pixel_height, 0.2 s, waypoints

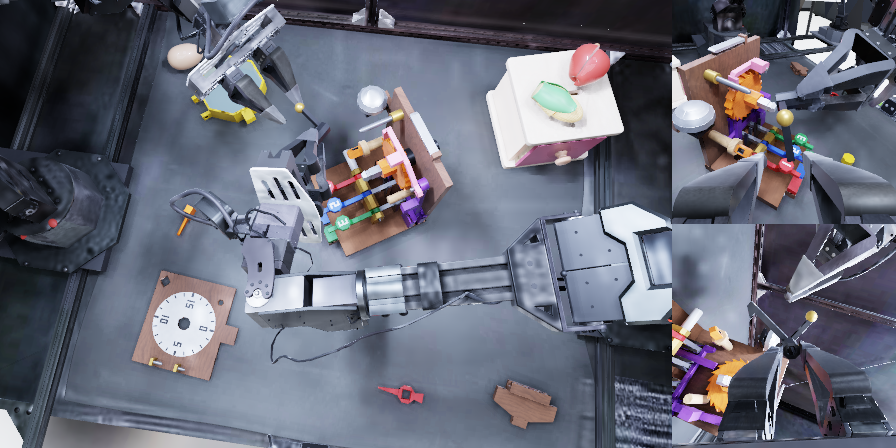R -36 509 228, 17 29 94, -18 -93 32, 15. L -73 526 283, 67 39 -63, -63 -14 -76, 27. Camera 718, -1 97 23, 100 1 0

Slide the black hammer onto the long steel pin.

R314142209500500500485 L296122184500501500501
